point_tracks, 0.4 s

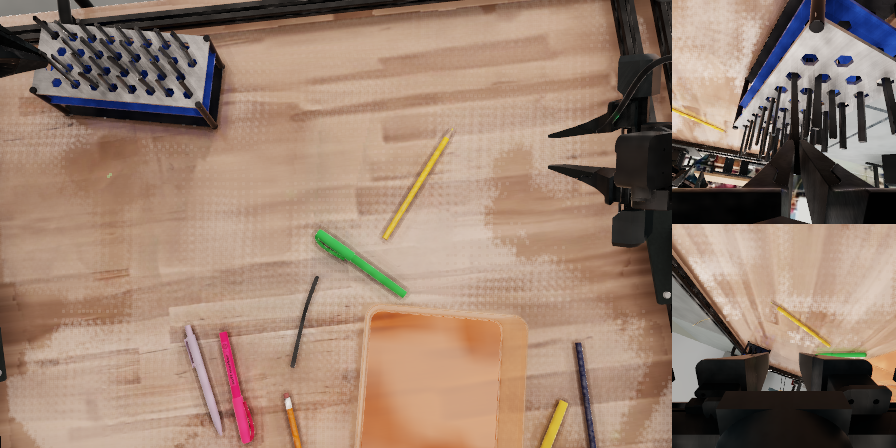R 244 -79 595, -77 -9 63, 8 97 23, 30. L -315 -174 573, 68 -7 73, -34 -91 23, 3. Camera 699, 0 -12 -99
0: (690.4, 151.4, 0.520)
1: (560.7, 128.1, 0.589)
2: (560.0, 173.8, 0.601)
10: (-110.3, 38.4, 0.486)
11: (33.3, 49.0, 0.576)
12: (38.1, 67.7, 0.571)

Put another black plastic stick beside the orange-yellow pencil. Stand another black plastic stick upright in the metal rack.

0: (690.4, 151.6, 0.520)
1: (560.7, 128.2, 0.589)
2: (560.0, 173.7, 0.601)
10: (-102.8, 44.1, 0.492)
11: (37.9, 54.4, 0.583)
12: (42.2, 70.4, 0.578)
